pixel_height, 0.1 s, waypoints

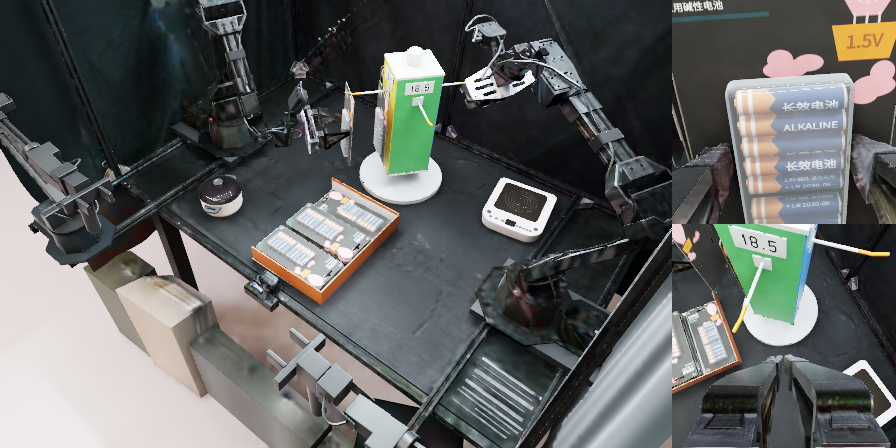R 287 608 918, -27 80 53, 89 1 45, 0. L 18 766 1061, 98 0 19, 19 3 -98, 50. Camera 963, 0 73 69, 100 0 0

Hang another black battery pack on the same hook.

R473104355500501501500 L357125194500500500487
